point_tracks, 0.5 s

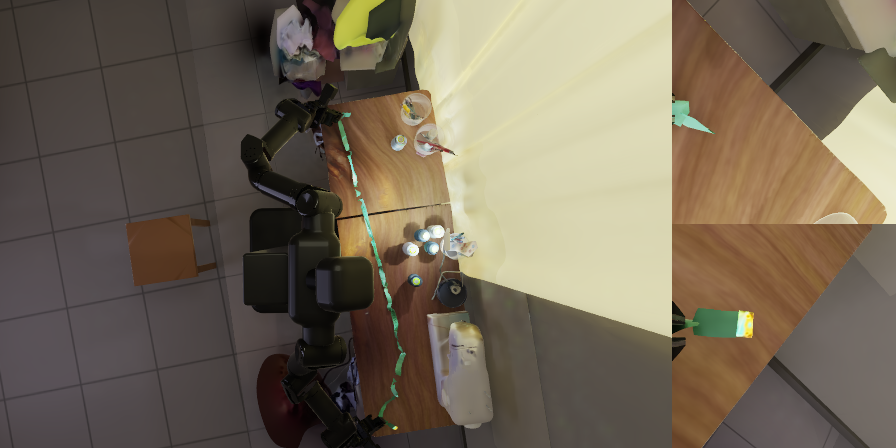R 190 828 1929, 64 11 76, -52 79 32, 7. L 14 -457 1954, 57 -15 81, 69 62 -37, 7. Camera 1994, 0 -2 -100
0: (364.4, 428.6, 1.838)
1: (383.4, 420.1, 1.924)
2: (379.7, 424.3, 1.933)
10: (322.4, 115.1, 1.858)
11: (341.5, 117.8, 1.949)
12: (337.1, 114.4, 1.959)

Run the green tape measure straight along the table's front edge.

0: (364.9, 429.1, 1.836)
1: (383.5, 421.1, 1.923)
2: (380.8, 424.3, 1.930)
10: (321.6, 113.1, 1.860)
11: (340.0, 115.3, 1.953)
12: (336.7, 112.9, 1.960)
